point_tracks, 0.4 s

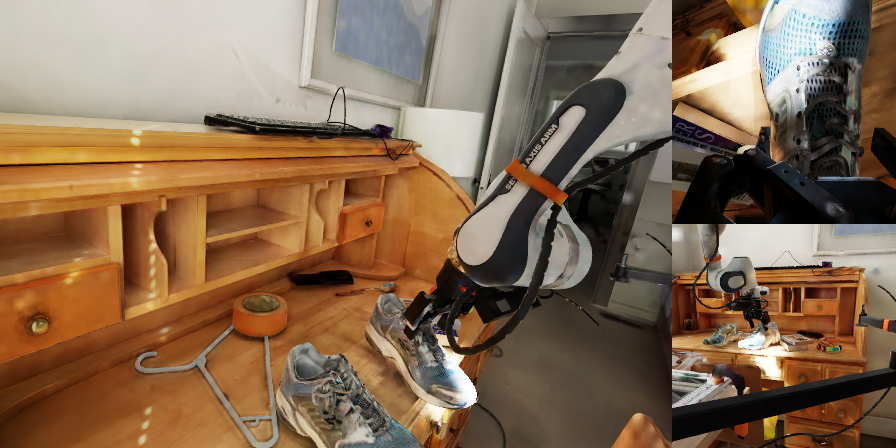R 165 201 719, -34 81 48, -82 1 -58, 83. Camera 456, 10 -96 -26
0: (456.2, 284.7, 0.661)
1: (442.9, 327.4, 0.749)
2: (405.1, 336.5, 0.690)

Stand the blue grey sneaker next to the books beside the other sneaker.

0: (446.2, 293.2, 0.678)
1: (434.2, 333.6, 0.767)
2: (396.3, 343.1, 0.707)
